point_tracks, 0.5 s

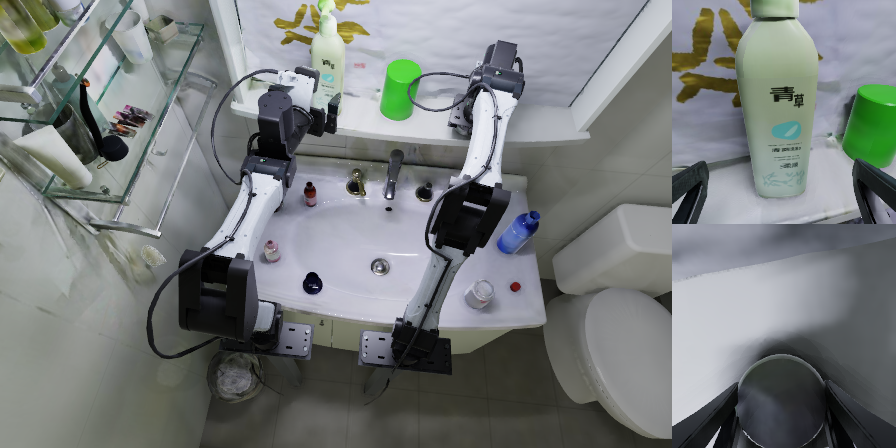R 314 -240 905, 12 1 99, 96 24 -12, 55. L -45 -276 793, 35 -77 53, 94 32 -15, 98. Camera 1031, 2 -48 -88
0: (480.7, 107.8, 0.785)
1: (451.9, 120.1, 0.909)
2: (483.4, 126.7, 0.900)
10: (291.1, 128.8, 0.729)
11: (341.0, 99.8, 0.784)
12: (289.0, 85.0, 0.802)

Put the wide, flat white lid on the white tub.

0: (483.5, 106.0, 0.772)
1: (462.1, 122.5, 0.894)
2: (478.9, 127.0, 0.888)
10: (291.1, 128.8, 0.729)
11: (341.1, 99.9, 0.784)
12: (288.9, 85.0, 0.802)
